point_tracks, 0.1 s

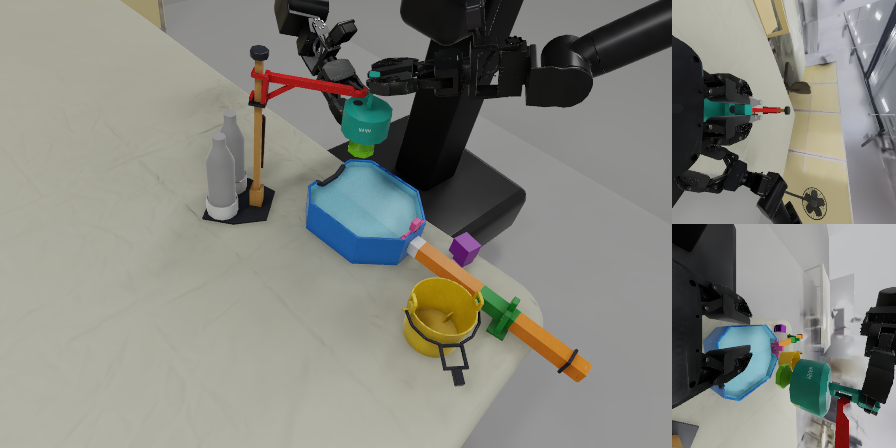R 70 -237 1163, 53 84 -9, -75 41 -52, 41. L 72 -275 929, -98 2 20, 13 -71 69, 20. Camera 865, 13 -68 -72
0: (338.8, 82.0, 1.174)
1: (374.8, 119.7, 1.179)
2: (356.5, 127.5, 1.147)
10: (439.1, 73.2, 0.904)
11: (374.9, 72.9, 0.942)
12: (373.3, 83.5, 0.915)

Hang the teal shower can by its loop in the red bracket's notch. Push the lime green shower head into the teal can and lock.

0: (338.9, 82.1, 1.174)
1: (374.8, 119.8, 1.179)
2: (356.6, 127.5, 1.147)
10: (432.2, 71.0, 0.904)
11: (367.8, 73.0, 0.935)
12: (366.8, 78.3, 0.921)
